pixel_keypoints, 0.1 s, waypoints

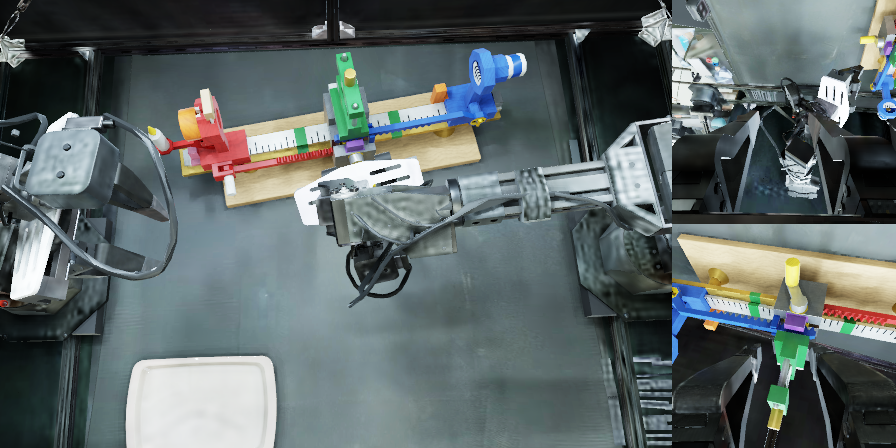R 37 -71 734, 12 -26 96, -95 24 18, 36. L -167 13 507, 66 28 70, 2 -93 36, 39. Camera 885, 0 -27 -96

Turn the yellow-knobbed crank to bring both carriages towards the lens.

R522467573547431562513445561 L209468522340482525332576522
